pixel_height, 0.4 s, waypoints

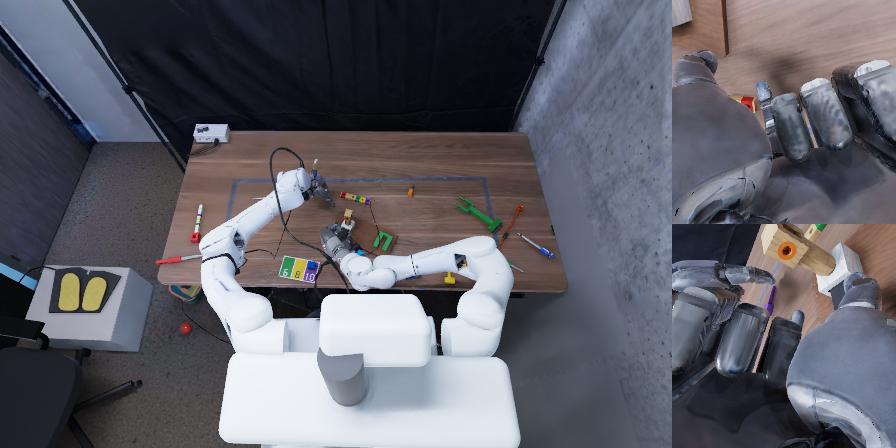R -8 1245 652, 40 41 82, 89 4 -46, 54, tips -58 -133 241, -54 -197 241, -25 -147 137, -3 -149 133, 15 -155 126. L -55 1249 777, 29 87 -40, -34 49 81, 45, tips -76 139 228, -76 194 229, -35 153 129, -16 156 127, 5 164 120. Camera 1321, -2 88 48, 100 2 0

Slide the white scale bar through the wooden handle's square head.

R344226091538499477503t500499500i500501500 L296199094518467506503t500500500i500500500r500500500
